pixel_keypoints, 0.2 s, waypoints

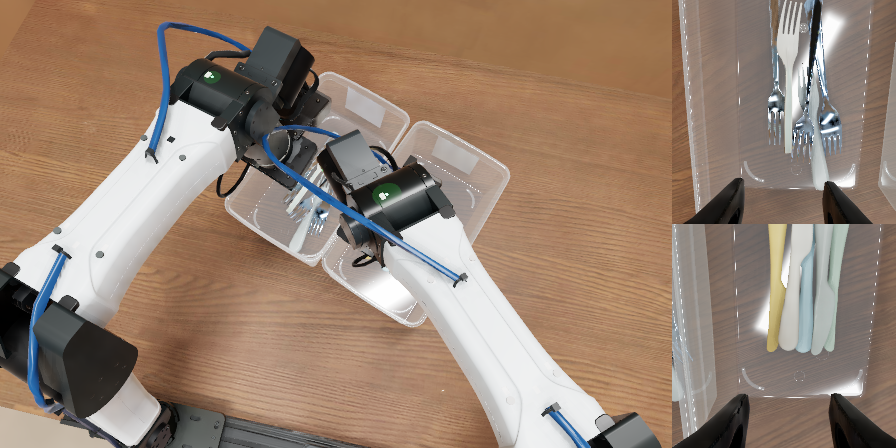R 70 22 622, 12 14 98, 84 51 -18, 42. L -70 -89 639, 13 10 99, 84 52 -17, 40. Camera 748, 0 -30 -95

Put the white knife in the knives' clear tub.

R554505474537500480574535480 L429375500471427499436395501
